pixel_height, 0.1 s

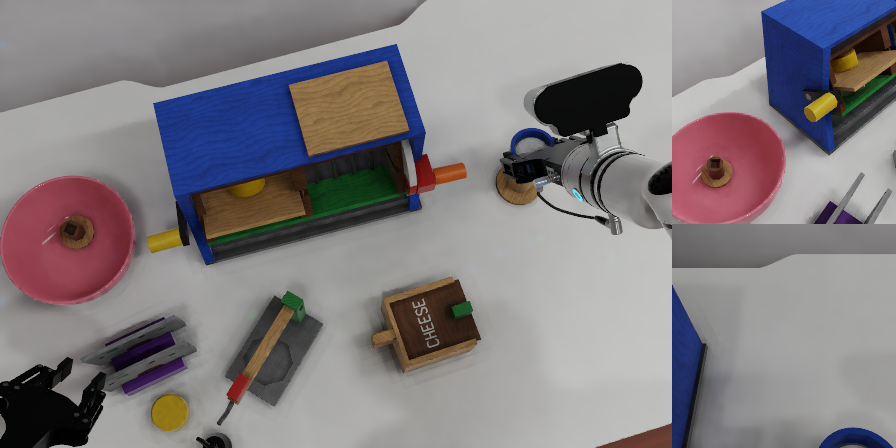R 223 863 347, -15 86 49, 95 -1 32, 50. L -243 781 86, 27 74 61, 92 -2 -39, 31. Camera 947, 0 96 29, 100 0 0

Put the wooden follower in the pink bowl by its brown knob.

R531156081500501501488 L079379166500500500501
